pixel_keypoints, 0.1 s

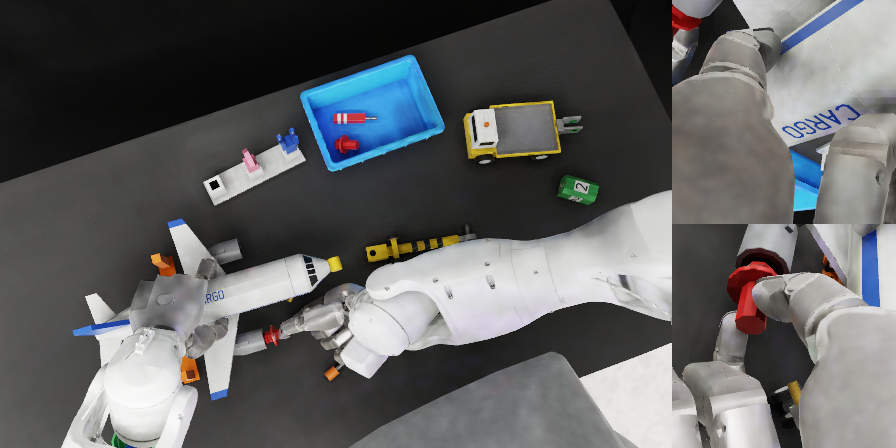R -76 159 938, -87 44 20, -26 -8 -96, 13, tips -38 -88 192, -36 -106 191, -19 -80 96, 0 -82 92, 20 -87 81. L -175 111 902, 13 16 98, -30 -93 20, 53, tips -48 71 199, -48 136 200, -17 78 100, 1 80 93, 21 83 84. Camera 998, 0 -20 -98

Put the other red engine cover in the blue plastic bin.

R522608499453659493449661506 L346611500375603495380632505t500500500i500500500
